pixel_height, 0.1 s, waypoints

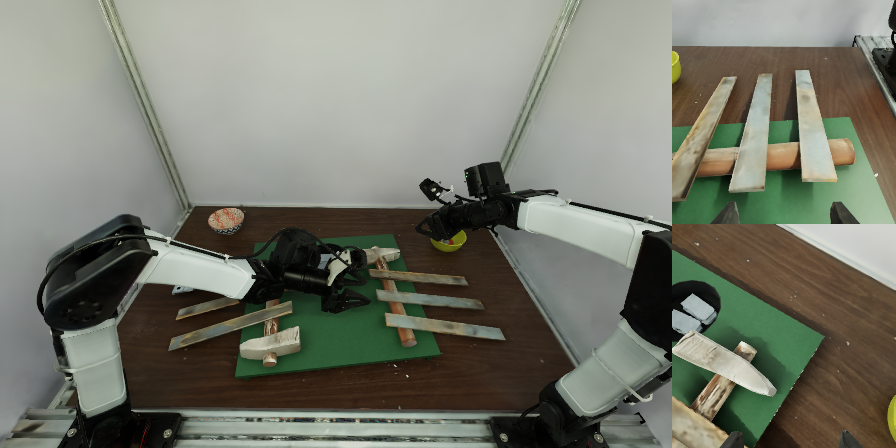R 240 472 579, -49 66 56, 75 0 66, 46. L 67 521 403, 93 36 5, 5 2 -100, 46. Camera 665, 1 63 77, 100 -1 0

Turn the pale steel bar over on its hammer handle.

R426225194500500500499 L366293144499502497499
